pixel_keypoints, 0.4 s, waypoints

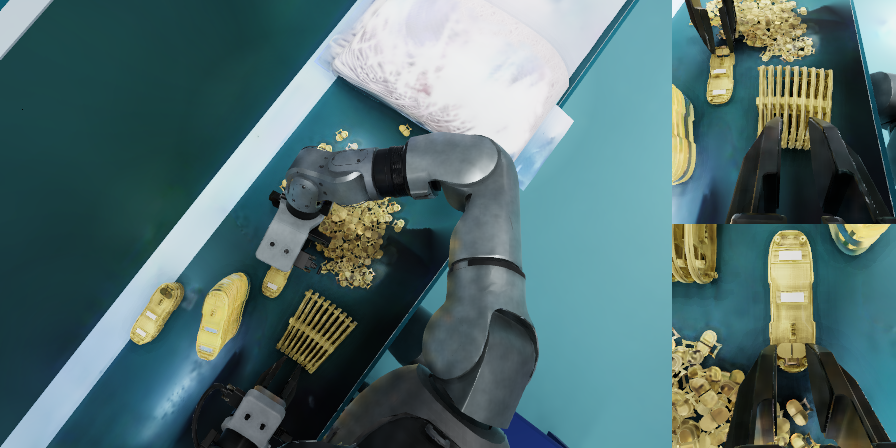R -65 30 744, -21 53 82, -88 -46 7, 18. L -63 195 668, 48 -64 60, 83 55 -8, 17. Camera 759, 0 -13 -99

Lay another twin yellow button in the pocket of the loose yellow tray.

R470464500473544499441520500 L400837500466729500440703500
